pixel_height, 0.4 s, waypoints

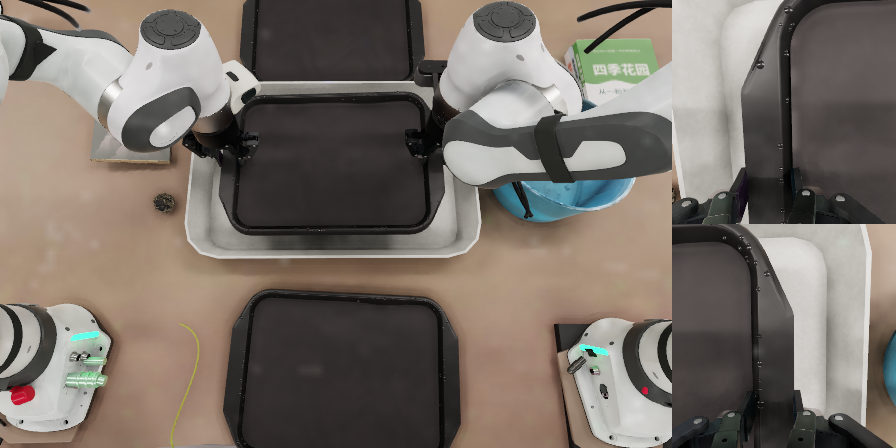R 187 750 354, 0 100 -1, 100 0 1, 35. L -209 771 360, -2 100 -3, 100 2 0, 37. Camera 860, 0 96 28, 100 0 0

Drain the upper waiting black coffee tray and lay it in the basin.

R430165062501501499465 L236165063502499498463
